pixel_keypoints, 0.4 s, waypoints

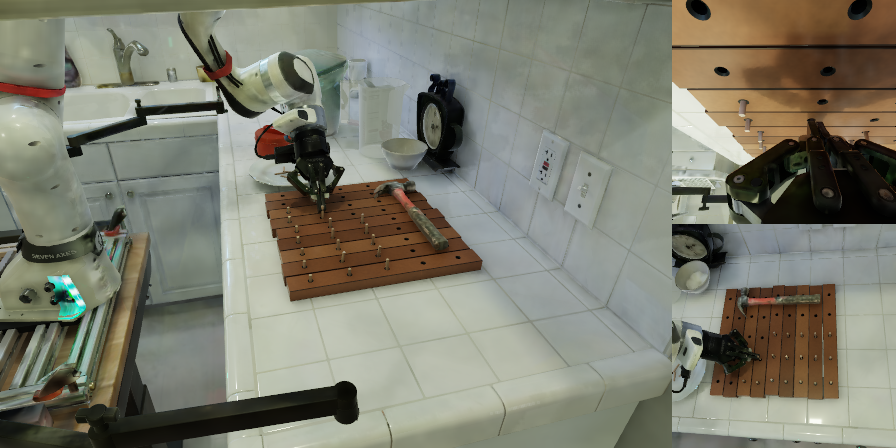R -32 -37 943, 17 96 -22, 97 -12 21, 4. Camera 500, 0 -86 -52

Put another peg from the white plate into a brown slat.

R476400500481479503489477502
